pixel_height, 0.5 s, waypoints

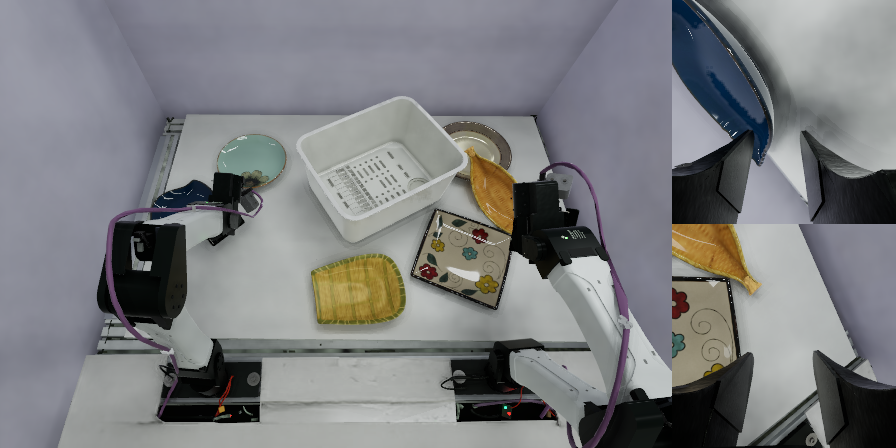R 429 688 353, 59 62 51, 80 -39 -45, 51. L -343 831 468, -46 77 44, 53 63 -56, 41. Camera 863, 0 87 50, 100 0 0

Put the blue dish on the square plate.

R544242175500500500501 L197221022502501497494
